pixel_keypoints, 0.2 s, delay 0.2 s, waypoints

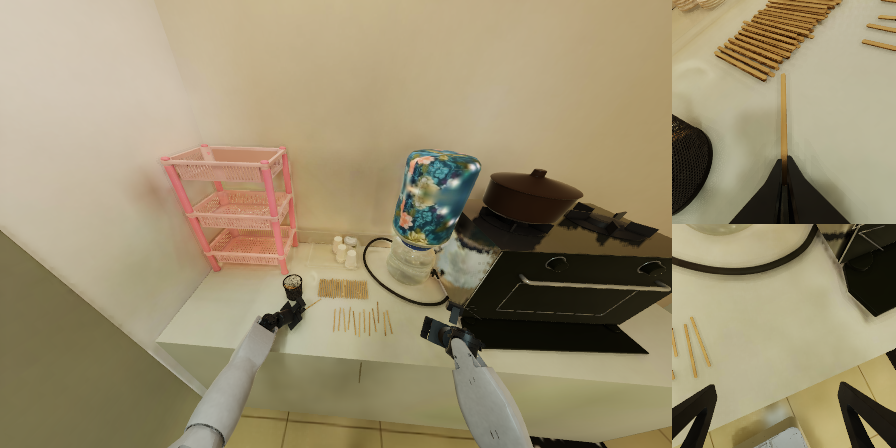R 360 373 646, 24 35 91, 89 29 -35, 89. L -156 409 892, 53 11 84, 59 66 -46, 4. Base. Camera 853, 2 -83 -56

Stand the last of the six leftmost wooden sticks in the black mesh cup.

R615673499587650500621674500 L440618421458612446456609437
